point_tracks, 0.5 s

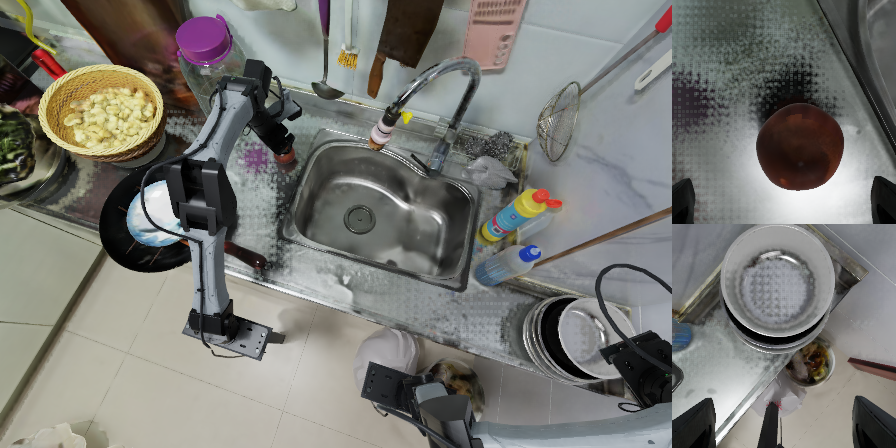R 437 215 453, 42 17 89, 41 84 -35, 68. L -165 -238 876, 16 14 98, 69 69 -21, 88. Camera 819, 0 -36 -93
0: (684.7, 399.9, 0.345)
1: (614.6, 342.4, 0.468)
2: (659.8, 403.4, 0.437)
10: (260.6, 119.5, 0.759)
11: (289.9, 151.8, 0.865)
12: (265.0, 127.5, 0.887)

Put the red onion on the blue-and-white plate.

0: (684.7, 399.9, 0.345)
1: (614.6, 342.0, 0.468)
2: (660.2, 403.6, 0.437)
10: (262.8, 119.3, 0.763)
11: (291.1, 151.8, 0.870)
12: (266.5, 126.8, 0.891)
